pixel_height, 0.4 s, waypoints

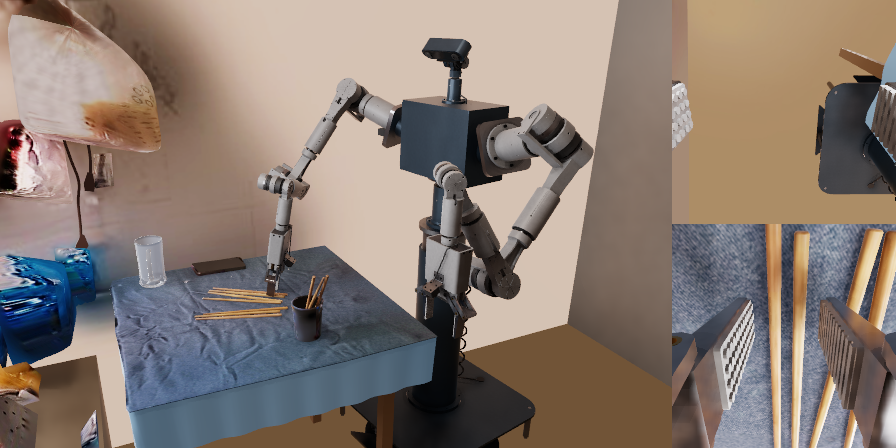R -191 769 1539, -17 99 3, -18 0 -98, 34. L 230 628 1071, -1 100 1, -56 -1 83, 81. Camera 794, 0 34 94, 100 0 0

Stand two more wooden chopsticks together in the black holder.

R273291016500500499499
